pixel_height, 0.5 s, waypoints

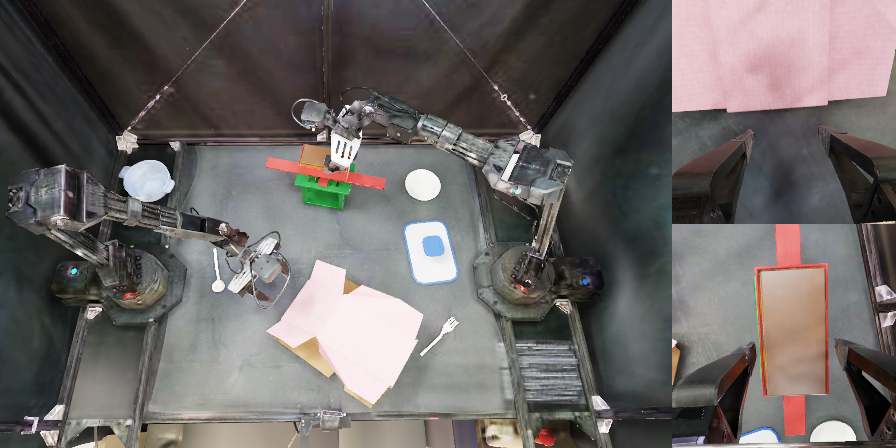R -5 842 563, -41 91 8, 20 1 98, 69. L -126 987 282, 55 75 -36, -55 0 -83, 59. Camera 1033, 1 91 42, 100 -1 0

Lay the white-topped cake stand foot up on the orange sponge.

R337148235501492497501 L279289046500500500499
